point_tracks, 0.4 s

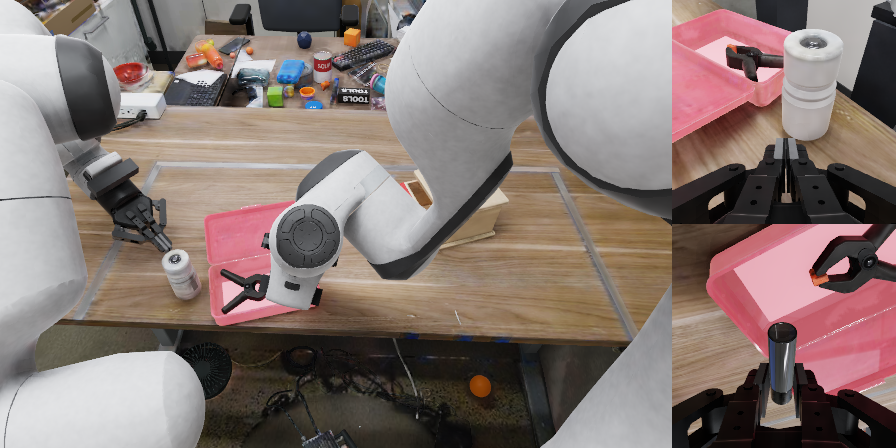R -66 51 784, -11 12 99, -96 -26 -8, 17. L -351 40 873, 67 74 4, -62 58 -53, 1. Camera 734, 0 -67 -74
0: (301.7, 248.2, 0.666)
1: (309.4, 254.8, 0.786)
2: (289.6, 249.5, 0.783)
10: (122.1, 199.4, 0.868)
11: (158.5, 246.8, 0.868)
12: (167.2, 240.4, 0.879)

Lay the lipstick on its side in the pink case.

0: (291.4, 254.9, 0.683)
1: (296.8, 260.3, 0.802)
2: (283.5, 260.9, 0.799)
10: (122.1, 199.4, 0.868)
11: (158.7, 246.6, 0.868)
12: (167.0, 240.5, 0.879)
